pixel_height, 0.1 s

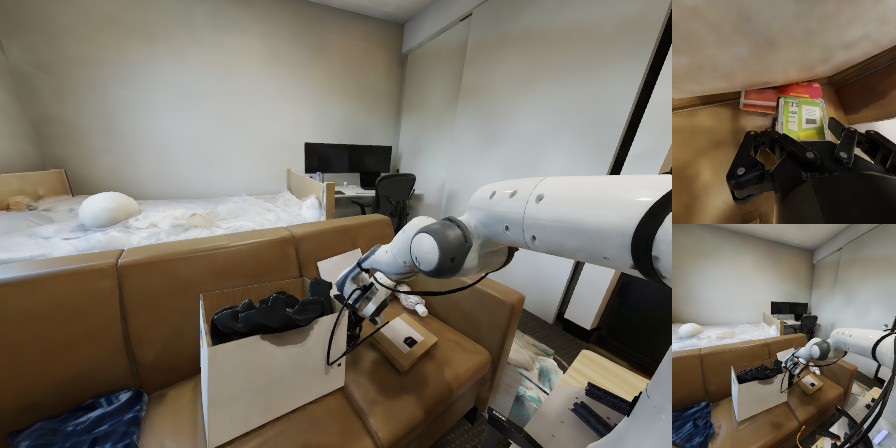R 14 711 739, -52 85 5, -26 -22 94, 89. Camera 736, 0 29 96, 100 -1 0

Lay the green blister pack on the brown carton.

R338337022501499499499
